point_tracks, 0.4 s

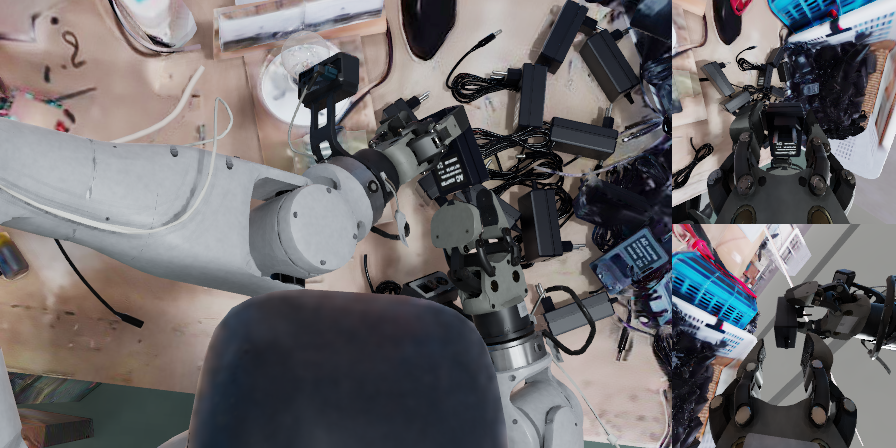R 139 -22 1057, -27 -96 -4, -70 22 -68, 51. L 105 -100 1050, 59 -46 66, 64 -24 -73, 53. Camera 1280, 0 -17 -99
0: (499.3, 313.1, 1.062)
1: (489.1, 196.0, 1.081)
2: (448.1, 210.0, 1.033)
10: (372.4, 177.3, 0.971)
11: (463.1, 116.1, 1.024)
12: (413.2, 137.7, 1.077)

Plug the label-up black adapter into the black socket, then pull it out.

0: (493.5, 293.3, 1.061)
1: (483.3, 176.3, 1.080)
2: (442.2, 189.7, 1.032)
10: (372.5, 177.4, 0.970)
11: (448.4, 122.6, 1.039)
12: (427.0, 131.9, 1.062)
